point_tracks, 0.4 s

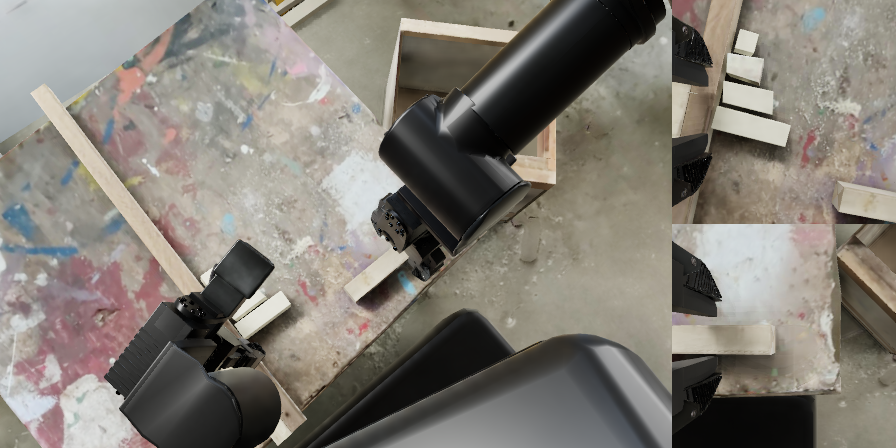R 93 35 868, -1 25 97, 63 75 -19, 37. L -142 143 820, 9 9 99, 78 61 -13, 44. Camera 877, 0 -25 -97
0: (413.1, 227.8, 0.752)
1: (388.9, 233.2, 0.873)
2: (415.4, 264.0, 0.862)
10: (201.5, 339.6, 0.701)
11: (247.8, 346.5, 0.816)
12: (211.2, 316.2, 0.824)

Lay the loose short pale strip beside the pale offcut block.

0: (413.8, 230.5, 0.760)
1: (390.8, 236.1, 0.882)
2: (416.4, 265.8, 0.871)
10: (152.5, 385.1, 0.693)
11: (212.2, 373.2, 0.808)
12: (170.9, 348.0, 0.816)
